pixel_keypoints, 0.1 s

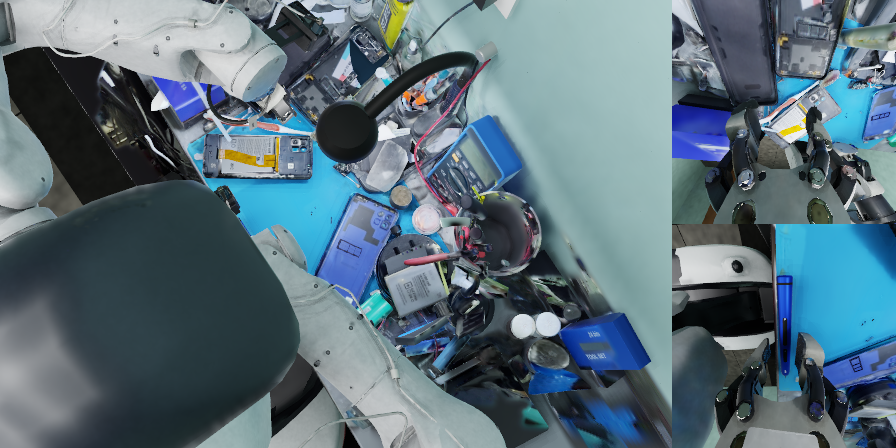R -114 59 1257, -10 1 99, 84 -53 9, 36. L -97 -182 1237, 9 9 99, 72 68 -12, 61. Camera 1269, 0 -16 -99

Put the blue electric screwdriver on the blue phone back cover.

R426563506417565506432551504 L420286500453342500417291500
